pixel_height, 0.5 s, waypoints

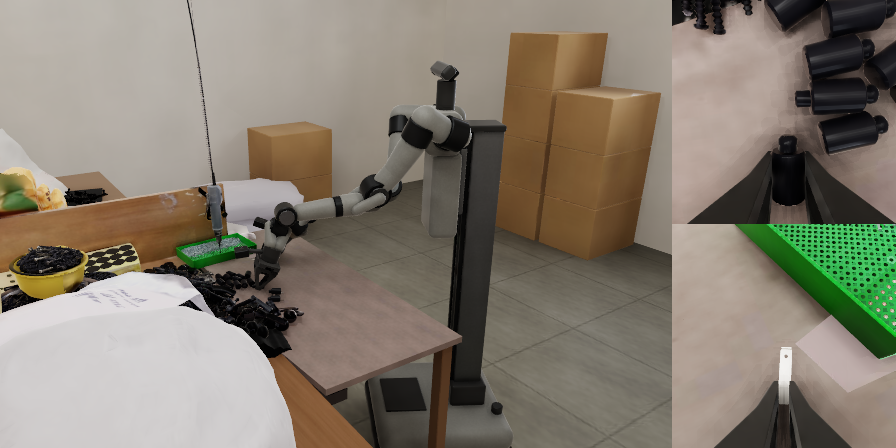R -260 809 1886, -72 70 6, 8 0 100, 6. L -240 808 1661, -37 93 -8, -22 -1 98, 19. Base. Camera 822, 0 34 94, 100 0 0

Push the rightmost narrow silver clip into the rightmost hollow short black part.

R266250035476489486496 L258277040520491502481 B500500499
